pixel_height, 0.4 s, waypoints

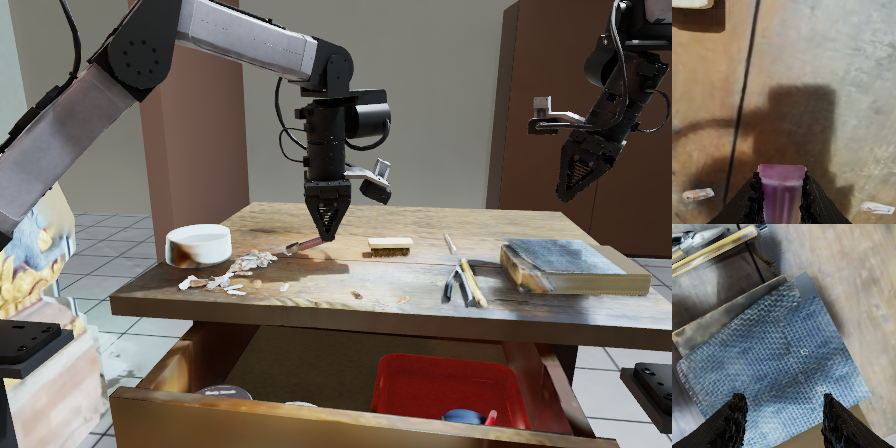R 343 155 694, -31 93 19, 55 1 84, 39. L -14 228 721, 1 100 5, 10 4 -99, 20. Camera 287, 0 29 96, 100 0 0

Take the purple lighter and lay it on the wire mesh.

R568190133500500500501 L333210098495455486488
